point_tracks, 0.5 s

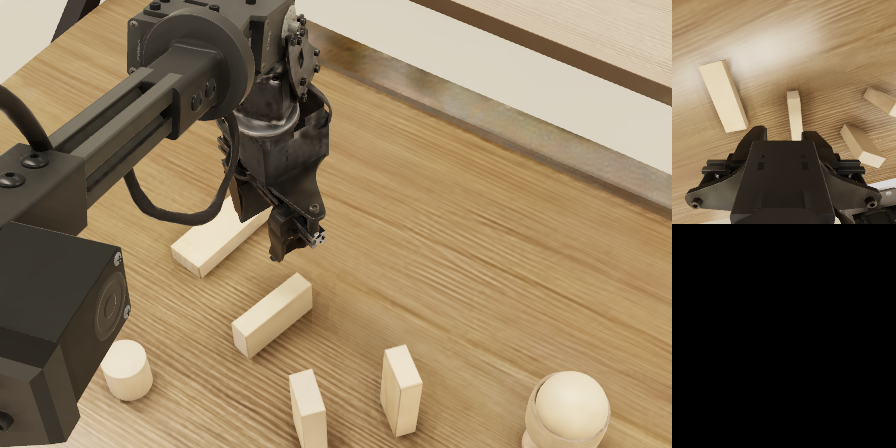R -41 -2 615, -1 62 79, 61 63 -49, 30. Camera 576, 0 -62 -79
0: (260.9, 83.3, 0.521)
1: (249.3, 197.5, 0.627)
2: (294.2, 246.3, 0.603)

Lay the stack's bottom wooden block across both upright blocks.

0: (217.7, 54.4, 0.564)
1: (199.2, 161.0, 0.673)
2: (271.3, 214.9, 0.644)
